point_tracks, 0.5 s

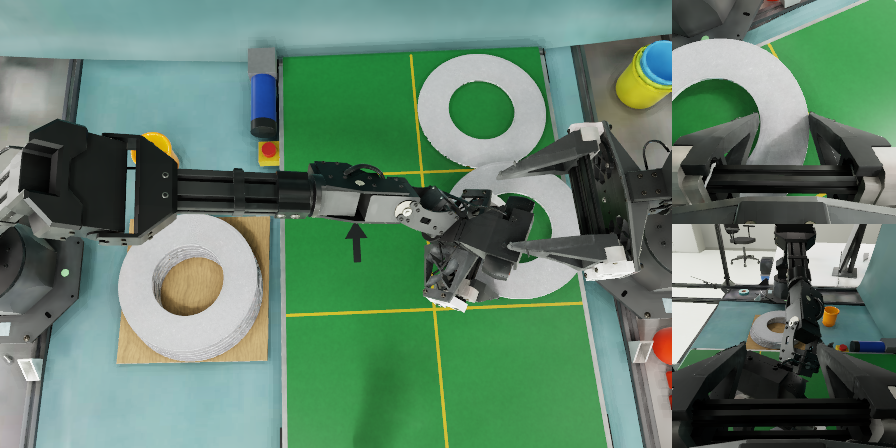R 179 -14 519, -99 10 11, -6 -96 26, 67. L 214 66 692, 69 46 56, -40 89 -22, 48. Camera 769, -1 -28 -96
0: (640.7, 197.4, 0.506)
1: (521.3, 251.9, 0.508)
2: (507.8, 169.2, 0.531)
10: (444.0, 233.4, 0.625)
11: (487.3, 296.9, 0.685)
12: (504.4, 250.7, 0.700)

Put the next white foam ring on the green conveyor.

0: (640.6, 197.3, 0.506)
1: (521.3, 251.9, 0.508)
2: (507.8, 169.2, 0.531)
10: (437.8, 239.0, 0.655)
11: (477.7, 296.4, 0.718)
12: (491.4, 259.1, 0.732)
